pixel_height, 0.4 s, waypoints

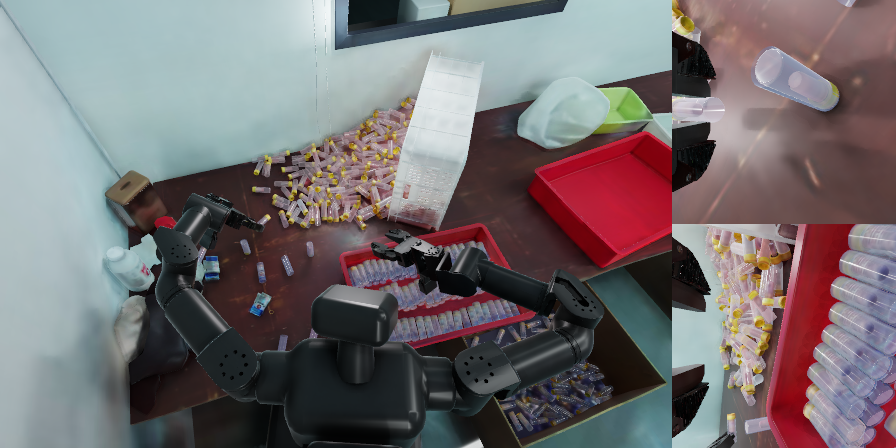R 151 1061 675, -51 54 66, -80 -1 -61, 46. L -289 1176 809, 46 83 32, -77 19 61, 21. Camera 1234, 0 82 57, 100 0 0

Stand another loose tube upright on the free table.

R381239173500500500500 L256222119481486478490
